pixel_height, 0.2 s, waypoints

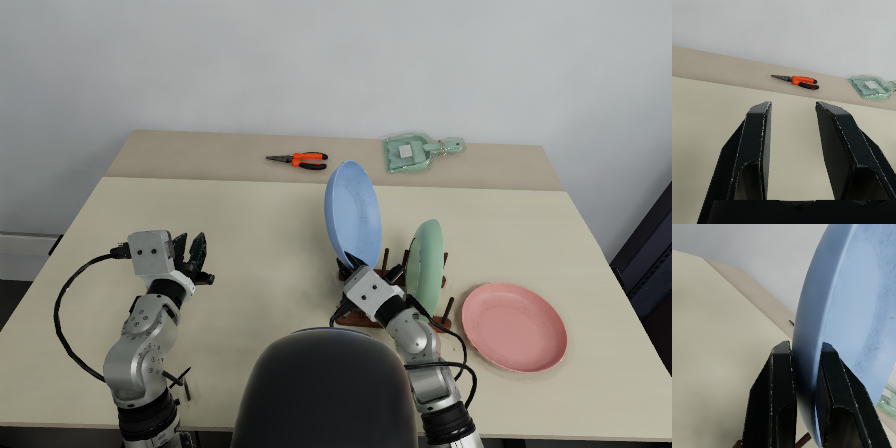R 30 548 453, -60 -5 80, 69 -53 49, 10. L -206 513 460, 9 5 99, 97 -22 -7, 25. Camera 731, 2 72 70, 100 -3 0

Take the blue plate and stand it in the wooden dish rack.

R349261189490495521490 L192239218500500500501
